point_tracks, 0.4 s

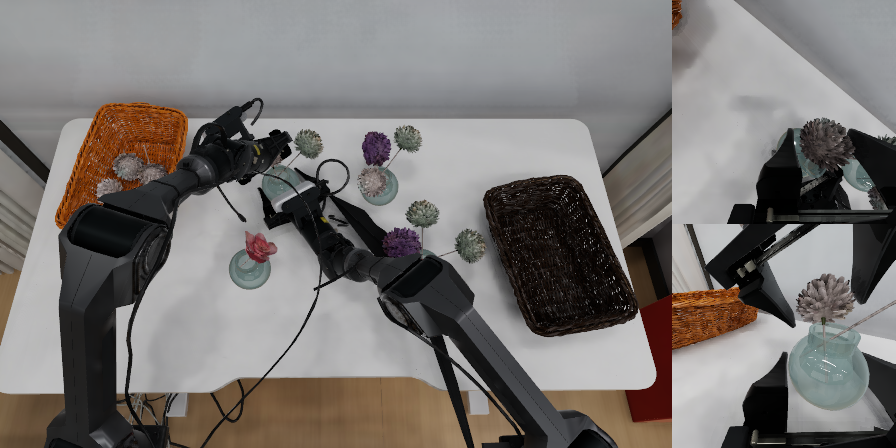R -115 -84 1005, -55 -68 48, 83 -50 25, 80. L -134 -133 963, 17 -14 98, 83 -51 -22, 69. Camera 907, 1 -43 -90
0: (310.6, 223.1, 0.947)
1: (259.2, 195.0, 0.993)
2: (300.7, 172.1, 1.017)
10: (247.3, 157.0, 0.845)
11: (286.5, 144.5, 0.953)
12: (250.5, 168.7, 0.972)

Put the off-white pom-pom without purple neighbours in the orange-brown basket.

0: (310.7, 223.0, 0.947)
1: (261.5, 193.7, 0.994)
2: (298.5, 173.3, 1.016)
10: (247.3, 156.9, 0.845)
11: (278.3, 149.9, 0.957)
12: (258.5, 163.3, 0.968)
